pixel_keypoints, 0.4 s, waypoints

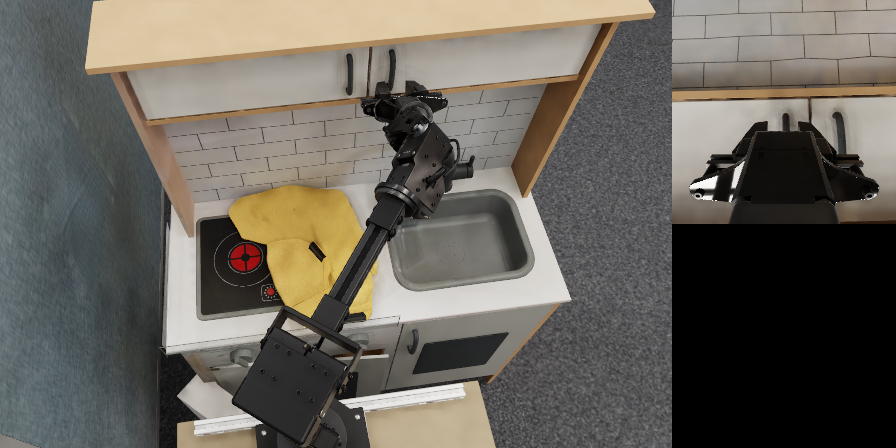R 76 -164 702, -13 -50 86, -99 10 -8, 26. Camera 859, 0 -51 -86

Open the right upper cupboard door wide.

R580340512575287510536294510
